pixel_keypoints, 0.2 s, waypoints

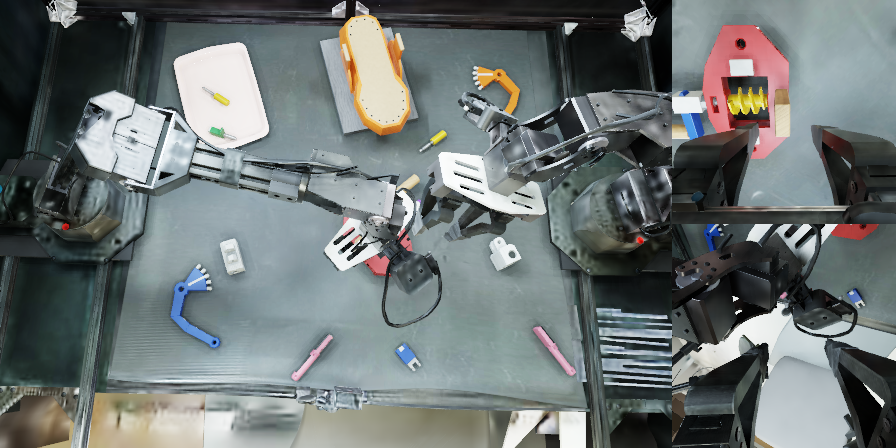R 124 10 656, -49 43 76, 87 21 45, 44. L 43 29 870, -5 28 96, -76 61 -22, 45. Camera 937, 1 -28 -96

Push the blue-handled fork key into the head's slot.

R657469481571547478615548485 L527477448505532455538491455
